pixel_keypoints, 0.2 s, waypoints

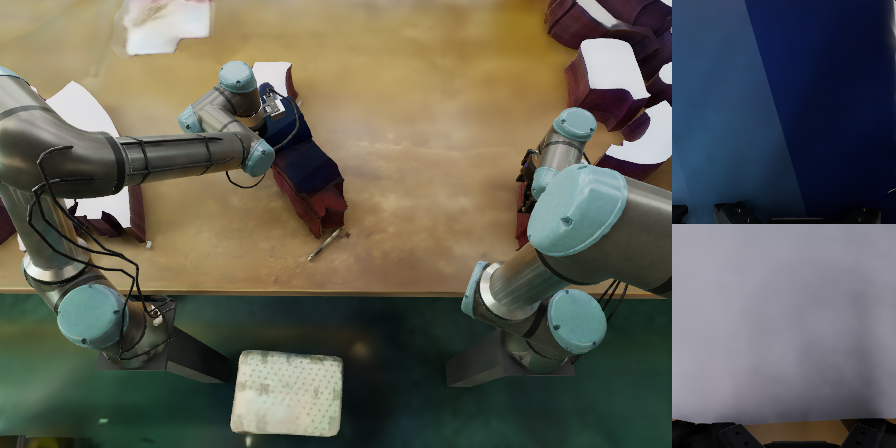R 484 -73 1175, 1 41 91, -13 90 -41, 87. L -209 -192 1244, 1 41 91, 44 82 -37, 88. Camera 1095, -1 -41 -91

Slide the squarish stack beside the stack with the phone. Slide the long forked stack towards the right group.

R706426499688437498689487500 L428356502442417502427373502
